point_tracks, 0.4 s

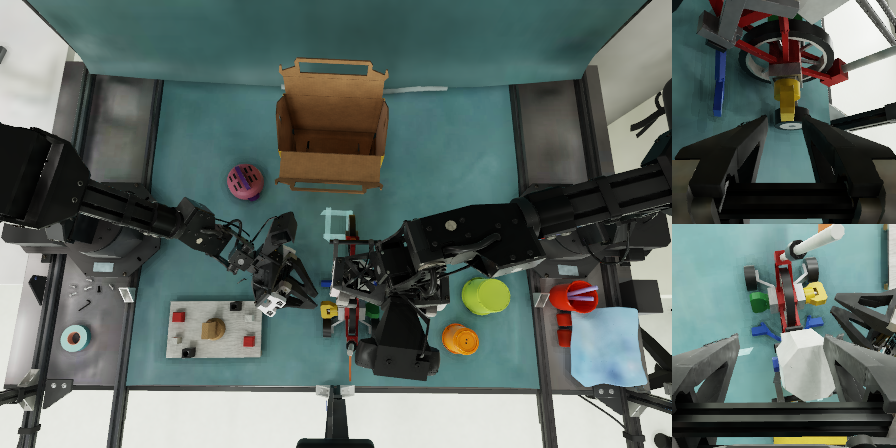R 59 113 545, -14 45 88, -98 -15 -8, 65. L -51 143 705, 77 55 32, -2 53 -85, 26. Camera 784, 0 -21 -98
0: (398.9, 272.8, 0.439)
1: (402.7, 302.7, 0.549)
2: (347.4, 295.1, 0.542)
10: (257.9, 265.8, 0.666)
11: (308.6, 306.1, 0.686)
12: (310.5, 289.6, 0.725)

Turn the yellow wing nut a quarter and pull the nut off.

0: (426.9, 297.7, 0.475)
1: (409.8, 337.6, 0.570)
2: (366.0, 327.5, 0.556)
10: (257.9, 265.7, 0.666)
11: (308.6, 306.1, 0.686)
12: (310.5, 289.6, 0.725)
